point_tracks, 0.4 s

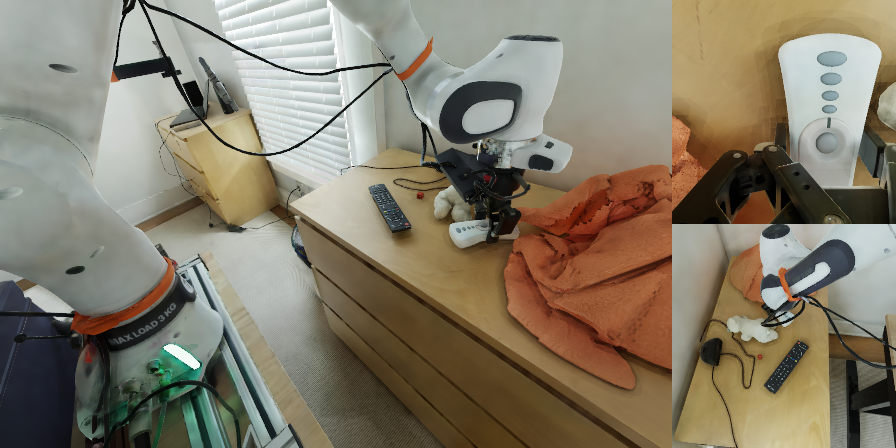R 319 14 570, 15 78 61, -3 -61 79, 55. Camera 427, -15 -78 -61
0: (497.5, 181.4, 0.497)
1: (494.0, 242.2, 0.541)
2: (477.7, 220.0, 0.599)

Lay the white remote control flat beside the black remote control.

0: (480.8, 144.7, 0.448)
1: (473.7, 208.7, 0.508)
2: (466.2, 198.9, 0.535)
